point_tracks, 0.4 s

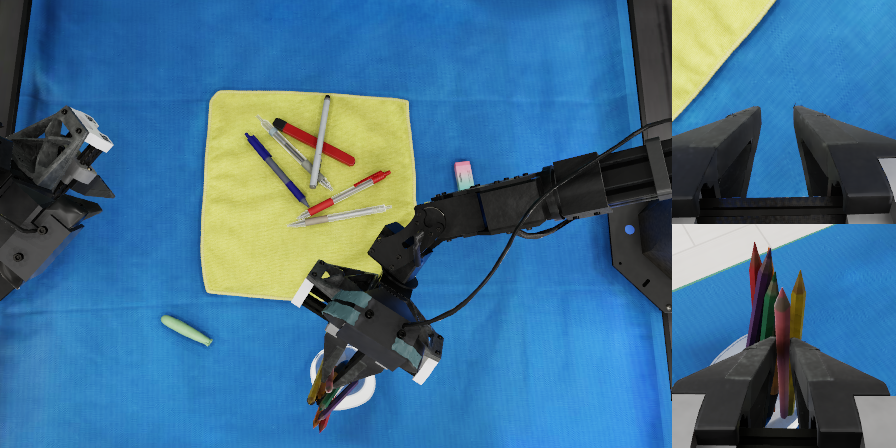R -2 158 625, -48 78 40, -85 -53 3, 6. L -257 -25 642, 35 21 91, -69 71 10, 17. Camera 791, 2 -22 -98
0: (393.5, 290.5, 0.577)
1: (344.7, 381.5, 0.625)
2: (323.8, 368.1, 0.625)
10: (1.6, 167.0, 0.532)
11: (86.7, 212.6, 0.644)
12: (108.9, 188.1, 0.640)

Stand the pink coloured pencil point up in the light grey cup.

0: (395.0, 290.9, 0.583)
1: (345.1, 379.5, 0.631)
2: (329.1, 369.4, 0.631)
10: (1.7, 167.1, 0.532)
11: (86.5, 212.8, 0.644)
12: (109.0, 188.1, 0.640)
